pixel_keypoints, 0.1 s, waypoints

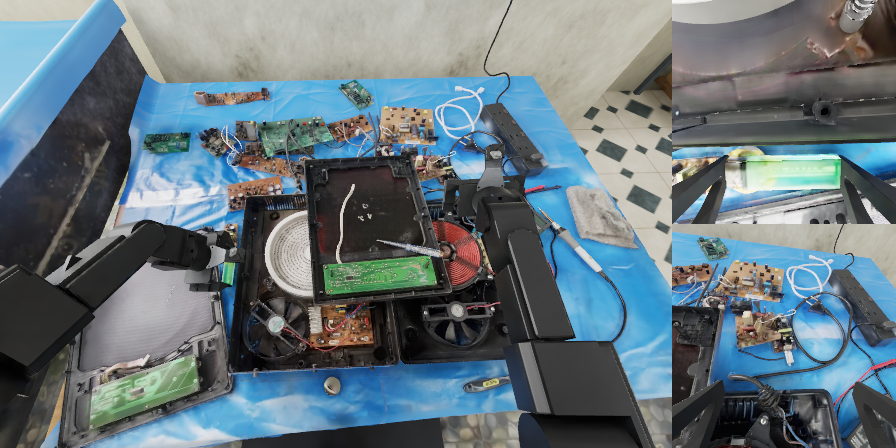R 292 -87 637, 9 -48 87, 99 -5 -13, 99. L -247 99 691, 33 33 88, -3 94 -35, 82. Base. Camera 673, 0 -50 -87

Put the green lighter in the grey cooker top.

R657475500607442500666437500 L352539465391587475396530467 B500500500
